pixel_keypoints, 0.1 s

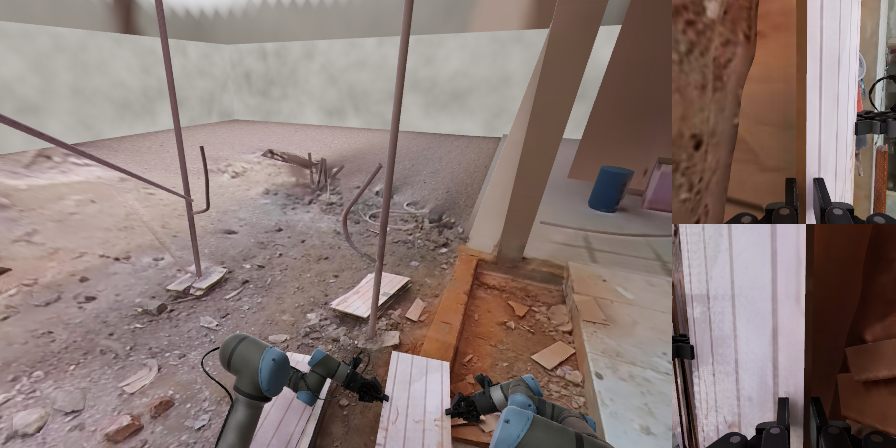R 417 692 1254, -74 52 43, 62 76 16, 16. L 186 670 1312, 88 48 -4, 41 -78 -47, 14. Camera 1238, 0 -92 -40

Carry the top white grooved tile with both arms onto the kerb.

R643768500611779501615786499 L521737499550759501547763497
